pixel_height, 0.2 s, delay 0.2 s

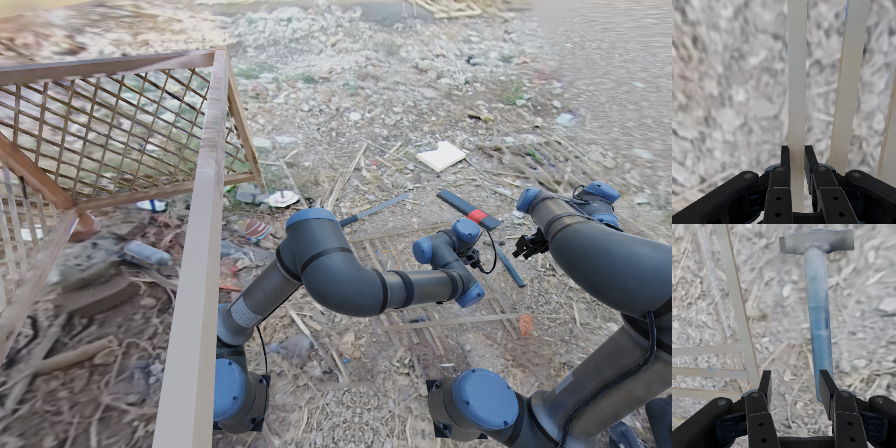R 666 805 539, -27 96 -4, 96 27 4, 42. L 378 906 491, 1 100 0, 18 0 -98, 14. Camera 920, -1 76 65, 100 1 0

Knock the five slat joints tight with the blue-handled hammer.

R513259057506490473501 L437281015500500500486
